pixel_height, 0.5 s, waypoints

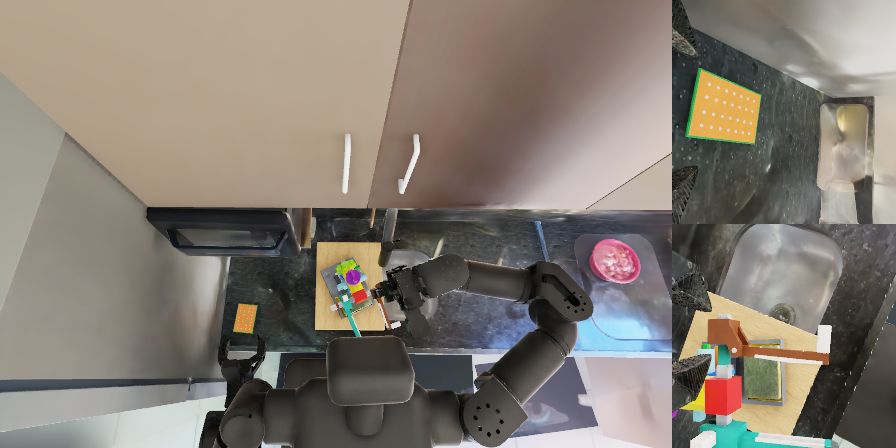R 159 1074 240, -6 98 20, -93 2 -37, 41. L -307 1314 133, -10 47 88, 99 0 11, 92. Camera 1347, 1 92 39, 100 -1 0

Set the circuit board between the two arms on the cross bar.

R385288273500500500499 L245322012507505500499
